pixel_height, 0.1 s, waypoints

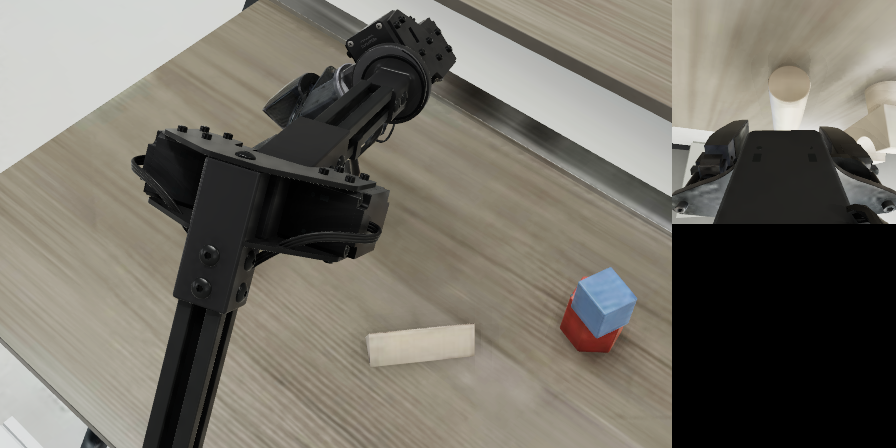R -51 544 549, -68 70 20, -27 1 -96, 52. Camera 595, 0 76 65, 100 0 0

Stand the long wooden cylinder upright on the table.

R262144045499499499500
